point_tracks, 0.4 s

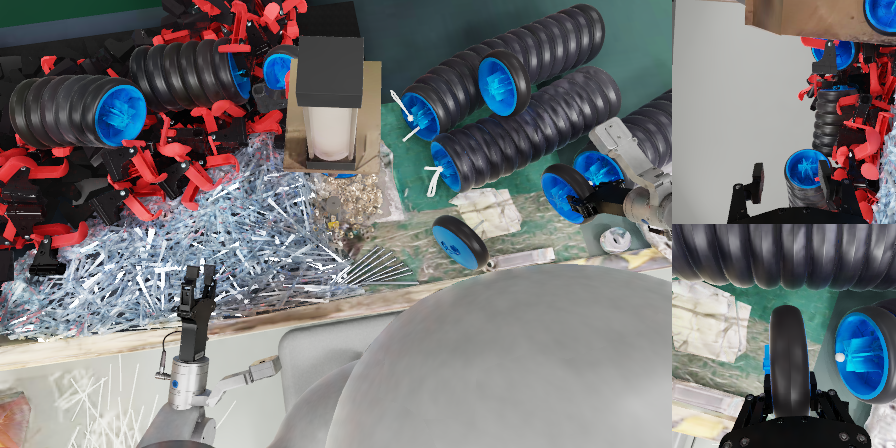R 455 -53 846, -13 -16 98, 85 -53 2, 31. L -219 83 747, 10 -99 3, 16 4 99, 53. Camera 944, 0 -27 -96
0: (632.4, 203.1, 0.729)
1: (571.4, 202.6, 0.846)
2: (594.5, 188.1, 0.847)
10: (193.2, 349.0, 0.743)
11: (210.7, 273.7, 0.783)
12: (190.8, 276.6, 0.711)

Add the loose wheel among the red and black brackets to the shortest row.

0: (632.0, 202.6, 0.732)
1: (575.3, 199.6, 0.849)
2: (592.0, 189.2, 0.849)
10: (192.5, 349.5, 0.742)
11: (209.6, 273.8, 0.782)
12: (189.3, 276.9, 0.709)
